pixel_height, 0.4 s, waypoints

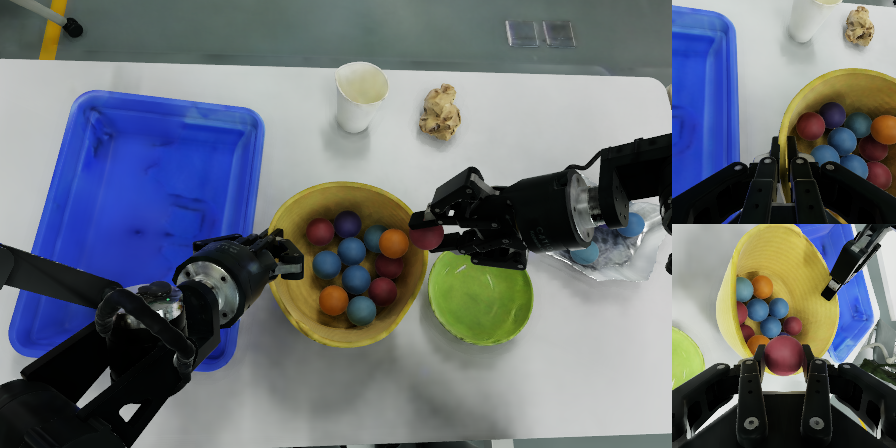R 148 517 158, -66 75 7, -64 -61 46, 39. L -32 571 162, 30 78 55, 95 -26 -17, 9. Camera 714, 8 95 30, 100 -8 0

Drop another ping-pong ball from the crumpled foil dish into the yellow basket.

R376245178497498509497 L272238142500500500491
